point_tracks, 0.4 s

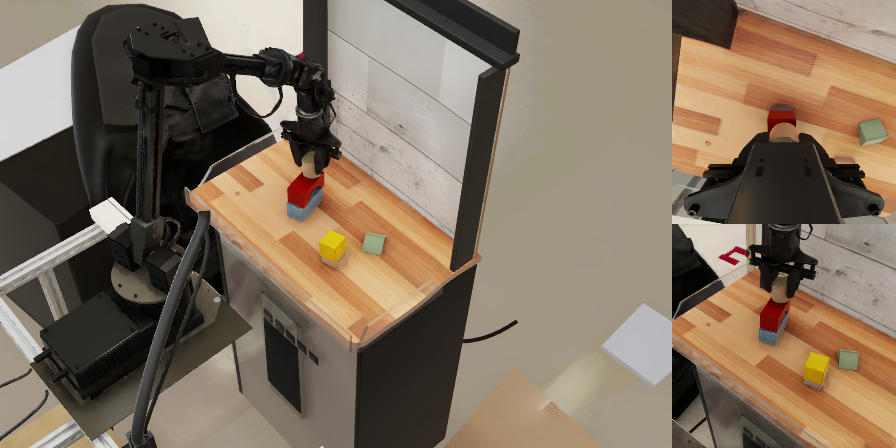R -37 -95 1306, 2 68 73, 86 36 -36, 29. Camera 980, 0 -68 -73
0: (308.3, 97.6, 1.218)
1: (297.7, 155.0, 1.315)
2: (325.4, 166.1, 1.298)

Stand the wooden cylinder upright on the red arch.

0: (308.1, 99.8, 1.222)
1: (292.7, 154.9, 1.322)
2: (330.1, 169.9, 1.299)
